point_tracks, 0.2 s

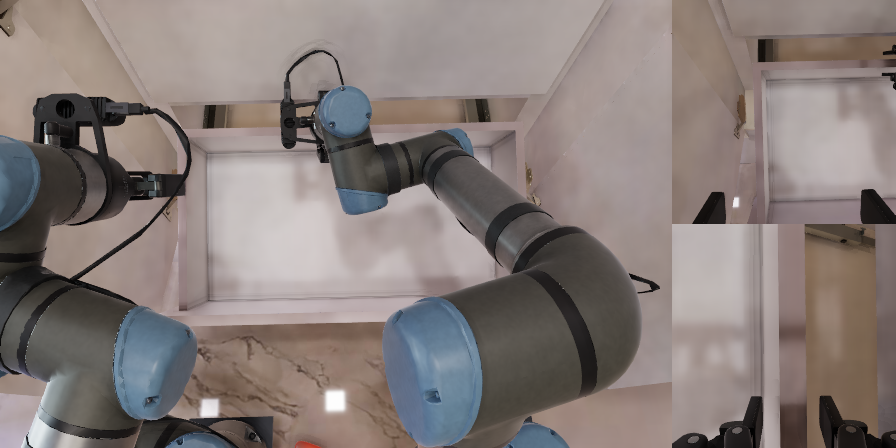R -34 -196 995, -18 -11 98, -2 -99 -11, 41. L -266 -53 647, 1 -10 100, 100 -1 -1, 88. Camera 1170, -1 -39 -92
0: (329.2, 125.3, 0.878)
1: (320.3, 145.5, 0.999)
2: (319.6, 116.0, 0.992)
10: (96.7, 186.8, 0.528)
11: (180.9, 184.7, 0.646)
12: (102.6, 185.8, 0.648)

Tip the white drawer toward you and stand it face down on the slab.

0: (328.2, 126.3, 0.891)
1: (319.2, 144.5, 1.012)
2: (318.6, 118.6, 1.005)
